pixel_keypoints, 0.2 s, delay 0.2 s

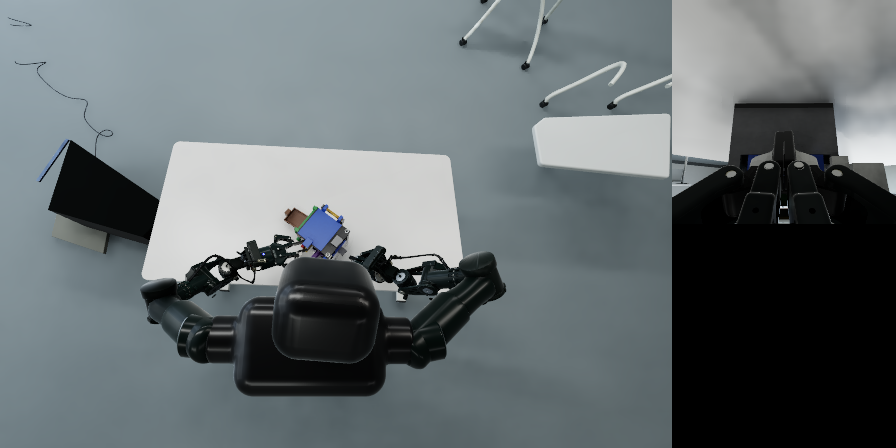R 61 128 1238, -56 -19 80, -62 74 -25, 3. L -118 79 1199, 90 -26 35, 37 88 -29, 29. Camera 1283, 1 -31 -95

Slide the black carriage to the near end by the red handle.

R538566500517550499516553501 L428558496462548497459535496
